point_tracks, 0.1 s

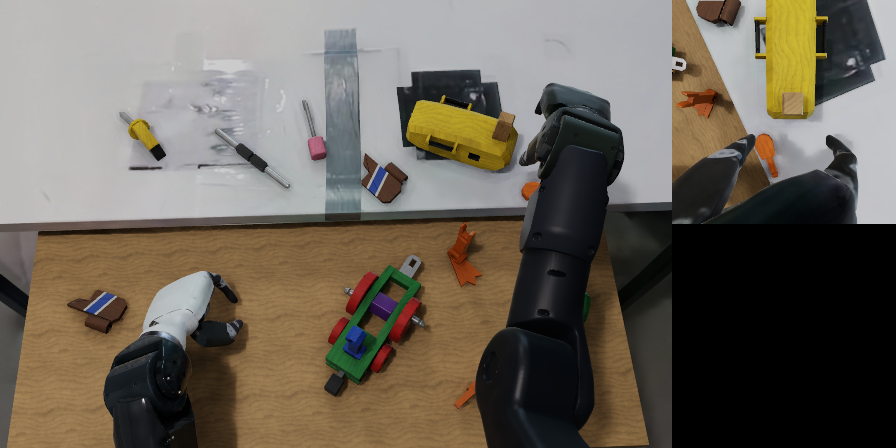R 256 -112 956, -17 36 92, 35 -85 39, 69, tips 0 89 173, 2 175 185, -13 98 116, -31 103 119, -51 105 116. L -135 119 984, 67 13 73, -27 -87 41, 26, tips 36 92 174, 37 137 184, 37 94 119, 53 96 115, 70 102 112. Camera 905, 0 -42 -91
0: (574.5, 90.1, 0.846)
1: (522.7, 166.1, 0.939)
2: (539.5, 111.3, 0.974)
3: (0.000, 0.089, 0.173)
4: (0.002, 0.175, 0.185)
5: (-0.013, 0.098, 0.116)
6: (-0.031, 0.103, 0.119)
7: (-0.051, 0.105, 0.116)
10: (160.4, 308.1, 0.897)
11: (232.4, 296.8, 0.994)
12: (239.8, 328.1, 0.975)
13: (0.036, 0.092, 0.174)
14: (0.037, 0.137, 0.184)
15: (0.037, 0.094, 0.119)
16: (0.053, 0.096, 0.115)
17: (0.070, 0.102, 0.112)

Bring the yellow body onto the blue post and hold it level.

0: (563.4, 86.9, 0.850)
1: (509.3, 163.5, 0.941)
2: (527.6, 105.5, 0.979)
3: (0.000, 0.090, 0.173)
10: (160.3, 308.2, 0.897)
11: (232.0, 295.5, 0.995)
12: (240.0, 329.5, 0.974)
13: (0.037, 0.092, 0.174)
14: (0.037, 0.136, 0.184)
17: (0.070, 0.102, 0.111)
